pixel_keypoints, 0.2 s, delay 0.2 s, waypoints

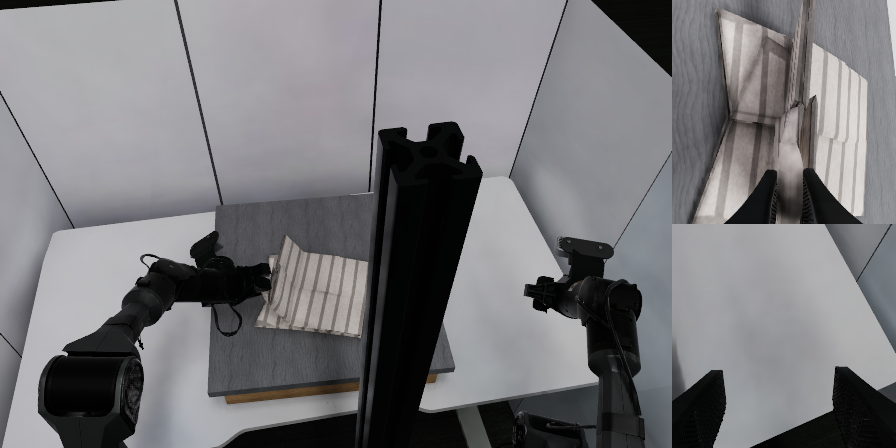R 378 122 936, 10 9 99, 98 18 -12, 57. L -140 116 1039, 59 10 80, 76 -43 -50, 12. Camera 1049, 0 -66 -75

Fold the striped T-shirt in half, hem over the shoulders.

R746613500697602500747615500 L377591500434585497417599504
